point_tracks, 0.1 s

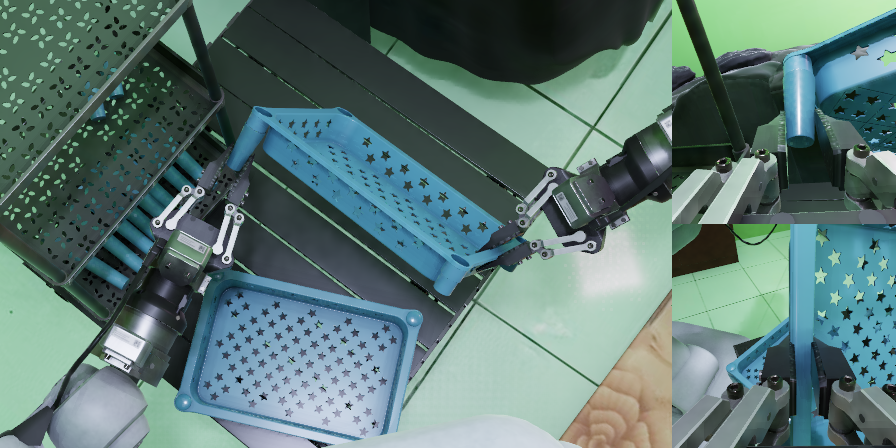R 146 36 1018, -81 48 34, -45 -88 17, 12. L -100 -69 1054, 44 -86 24, 88 46 5, 18. Camera 1334, 0 -23 -97
0: (589.6, 201.4, 0.977)
1: (490.3, 274.7, 1.015)
2: (474.9, 246.2, 1.021)
10: (184.0, 258.5, 1.025)
11: (255.8, 165.8, 1.055)
12: (222.9, 148.5, 1.053)

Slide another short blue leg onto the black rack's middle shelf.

0: (589.5, 201.6, 0.977)
1: (487.2, 269.4, 1.016)
2: (477.7, 251.7, 1.020)
10: (184.3, 268.6, 1.027)
11: (245.6, 170.7, 1.058)
12: (228.3, 162.2, 1.057)
